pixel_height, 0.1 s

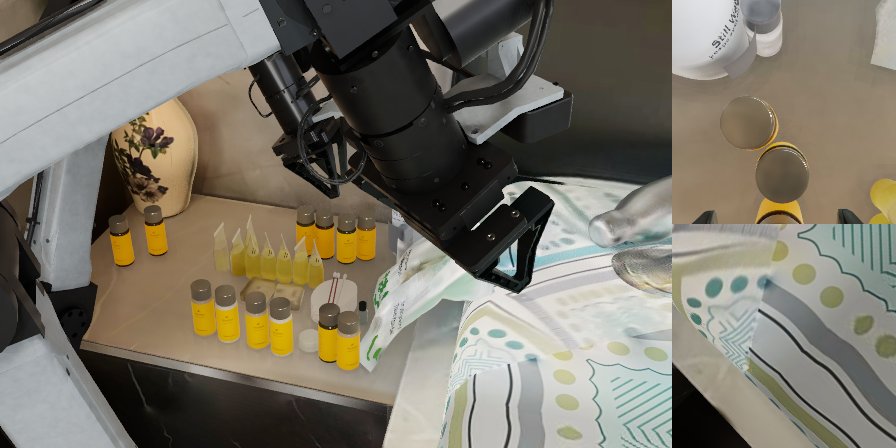R 95 300 461, 44 86 27, 52 0 -85, 98. L 0 492 896, 46 88 -15, -29 0 -96, 37. Camera 615, 0 53 85, 100 0 0

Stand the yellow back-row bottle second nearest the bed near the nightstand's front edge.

R468238315500500500501 L339194104499500500501
